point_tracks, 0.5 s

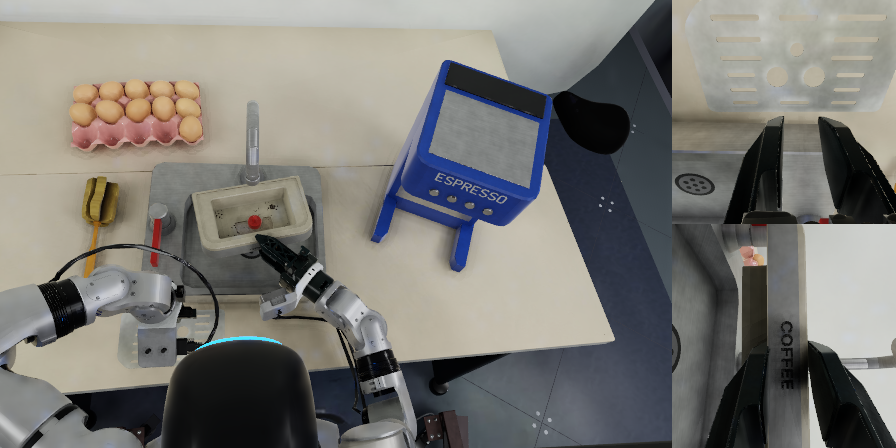R -120 31 806, -79 -59 17, 16 -46 -88, 21. L -264 145 785, -17 39 90, -98 0 -19, 22. Camera 858, 15 -44 -89
0: (319.8, 288.4, 0.786)
1: (260.9, 248.3, 0.824)
2: (261.5, 237.5, 0.788)
10: (156.0, 296.7, 0.676)
11: (153.4, 317.2, 0.781)
12: (181.7, 316.2, 0.789)

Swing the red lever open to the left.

0: (319.8, 288.5, 0.786)
1: (261.1, 245.7, 0.815)
2: (261.4, 240.4, 0.798)
10: (161.4, 266.1, 0.678)
11: (159.7, 258.3, 0.792)
12: (187.2, 257.5, 0.799)
